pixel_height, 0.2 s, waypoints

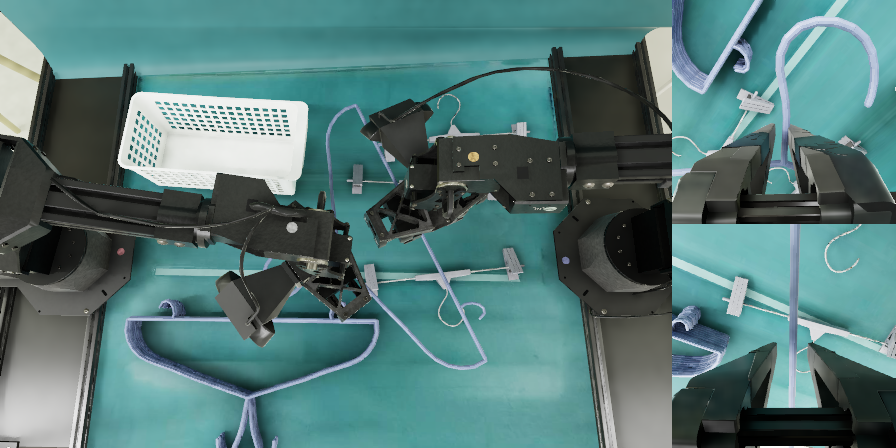R 107 611 163, 0 100 0, 91 0 41, 17. L -26 611 97, -2 100 1, -61 -2 80, 4. Camera 799, -1 97 26, 100 1 0

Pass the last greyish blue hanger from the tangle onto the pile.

R418221198500500499501 L322269188500500498496
